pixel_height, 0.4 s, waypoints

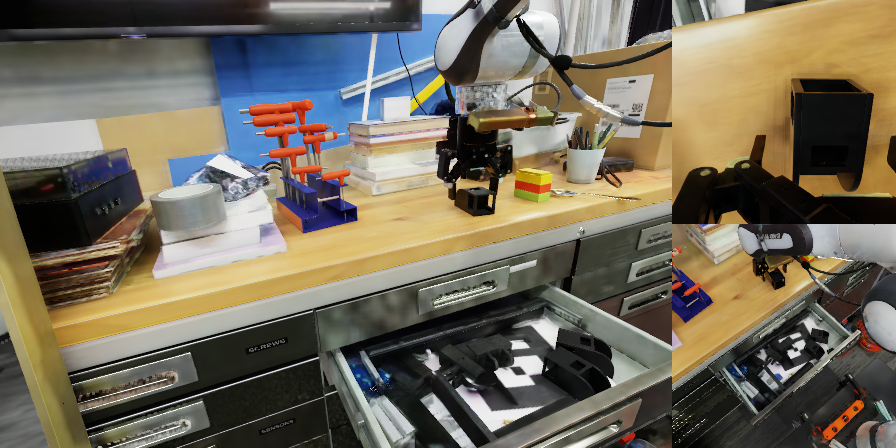R 271 206 659, 0 100 0, -99 0 -14, 88. Camera 576, -3 34 94, 100 8 0

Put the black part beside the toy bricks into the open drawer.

R472198367500501500501
